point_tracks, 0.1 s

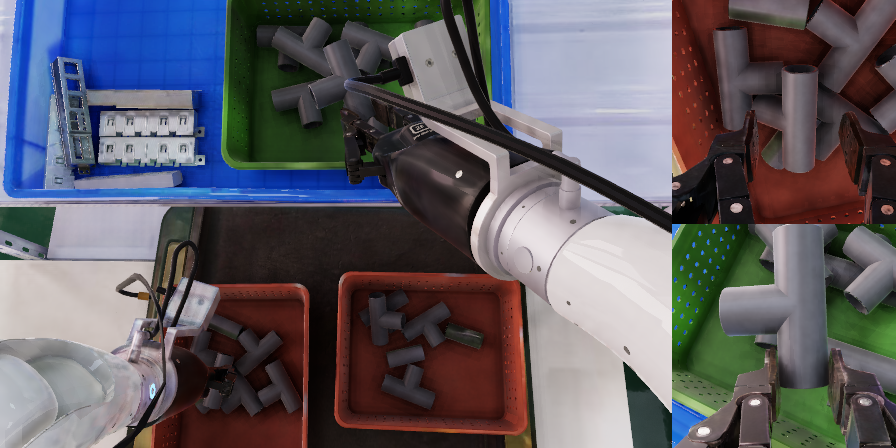R 26 -106 526, -38 -44 81, 90 -38 22, 22. L -171 192 738, 5 17 98, 96 26 -9, 42. Camera 896, -6 -27 -96
0: (428.1, 156.1, 0.428)
1: (343.4, 121.2, 0.521)
2: (382.5, 106.5, 0.530)
10: (180.2, 375.8, 0.620)
11: (231.0, 373.0, 0.735)
12: (187.6, 360.2, 0.741)

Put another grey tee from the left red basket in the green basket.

0: (428.4, 138.6, 0.447)
1: (364.8, 96.6, 0.542)
2: (383.1, 89.7, 0.545)
10: (188.4, 368.6, 0.653)
11: (237.5, 368.6, 0.767)
12: (196.7, 357.2, 0.774)
